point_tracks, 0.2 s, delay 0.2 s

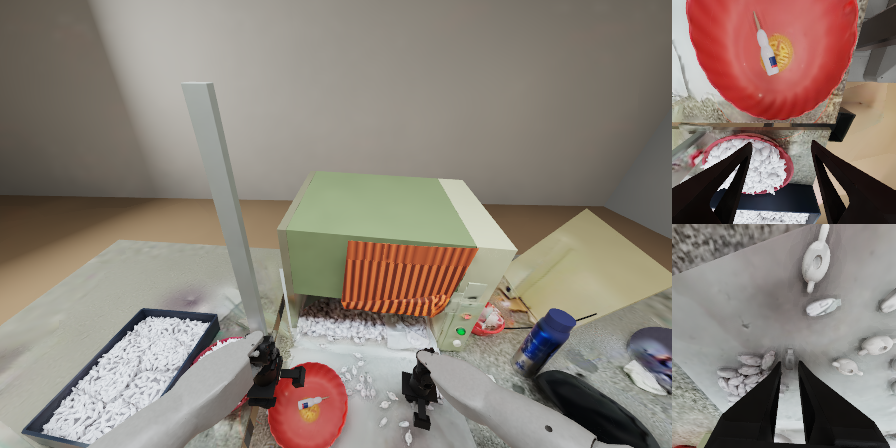R 254 574 775, -2 85 52, -97 -13 18, 21. L -188 474 672, -2 85 53, -2 53 -85, 70. Base. Camera 912, 2 -85 -53
0: (421.2, 380.9, 0.712)
1: (420.1, 401.3, 0.771)
2: (407.2, 398.0, 0.778)
10: (263.8, 368.8, 0.609)
11: (265.3, 410.1, 0.634)
12: (273.5, 374.2, 0.710)
base: (0.000, 0.000, 0.000)

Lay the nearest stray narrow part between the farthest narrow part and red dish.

0: (421.3, 381.9, 0.717)
1: (420.2, 402.3, 0.775)
2: (407.5, 399.0, 0.782)
10: (263.7, 368.8, 0.609)
11: (265.2, 410.1, 0.634)
12: (273.5, 374.2, 0.710)
